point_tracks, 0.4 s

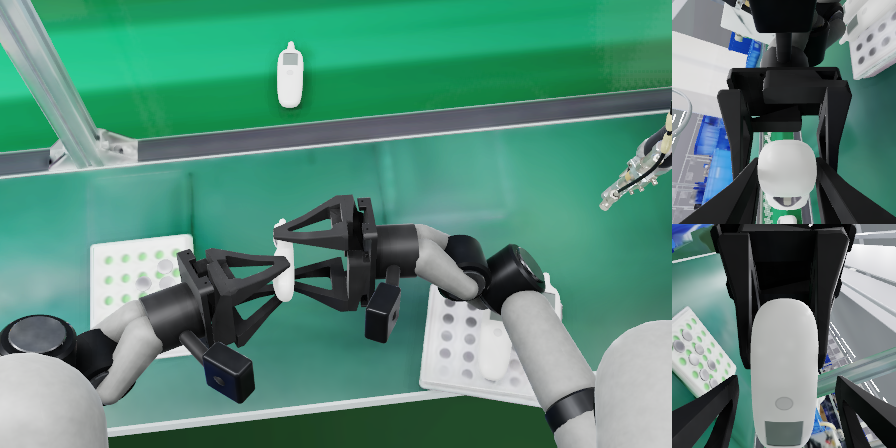R -52 34 762, -100 5 -7, 0 -78 -63, 61. L -58 55 741, 87 -31 38, -1 77 64, 35. Camera 860, 0 -45 -89
0: (400.5, 251.1, 0.770)
1: (287.5, 285.1, 0.788)
2: (284.5, 226.6, 0.737)
10: (163.9, 320.8, 0.695)
11: (279.4, 297.4, 0.758)
12: (277.1, 258.4, 0.723)

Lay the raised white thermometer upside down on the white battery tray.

0: (399.4, 251.7, 0.770)
1: (286.6, 286.3, 0.788)
2: (283.2, 227.7, 0.736)
10: (164.3, 320.0, 0.693)
11: (280.4, 294.1, 0.752)
12: (278.8, 262.8, 0.724)
